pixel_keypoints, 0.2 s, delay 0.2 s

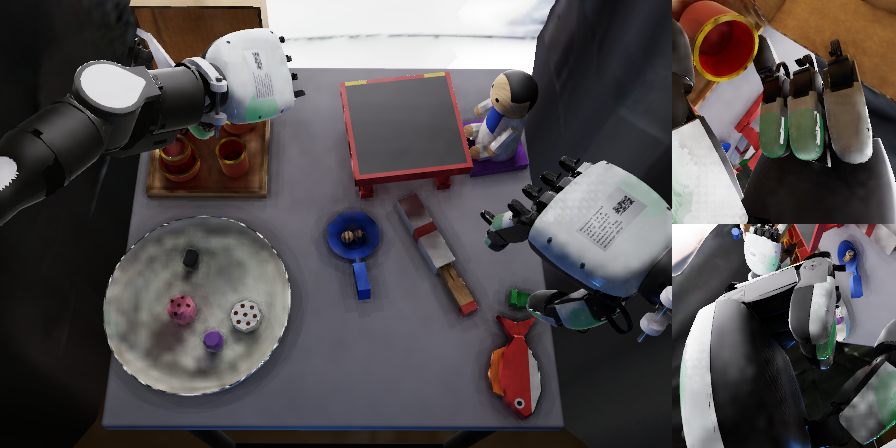R 170 42 611, -70 47 55, 55 83 -1, 49, tips 36 107 75, 38 33 82, 11 74 12, 24 73 -4, 37 72 -19. L -120 -137 795, 4 48 88, 87 -45 21, 50, tips 49 -111 61, 49 -36 66, 29 -76 1, 46 -71 -7, 57 -73 -27. Camera 702, 0 -41 -91

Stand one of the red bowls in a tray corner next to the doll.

R806475500661518500706619500t500500500i500501500 L380213486420310486381337490t500503500i500497499
